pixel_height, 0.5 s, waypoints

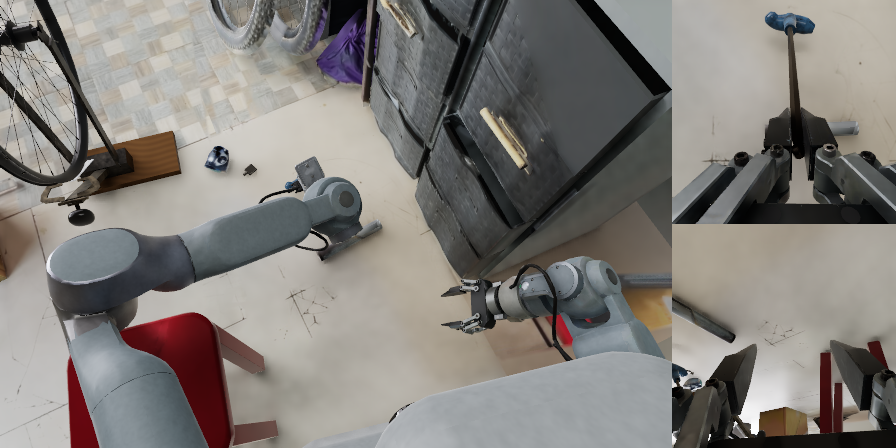R 227 952 195, -54 84 5, -8 1 -100, 59. L -40 951 430, -11 91 41, 88 -10 47, 8. Camera 1194, 0 93 38, 100 0 0

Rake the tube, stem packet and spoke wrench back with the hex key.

R445310242500500500501 L292195240504508495492
